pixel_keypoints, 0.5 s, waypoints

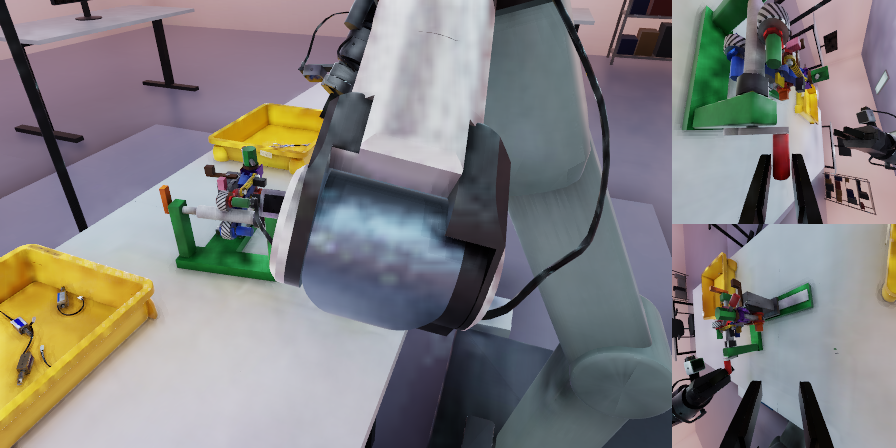R -15 -223 961, -45 89 7, 31 8 95, 36. L -46 -30 772, -35 -9 93, 13 -99 -5, 18. Camera 538, -1 -84 -54

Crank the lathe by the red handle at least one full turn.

L500480509477465509475482508
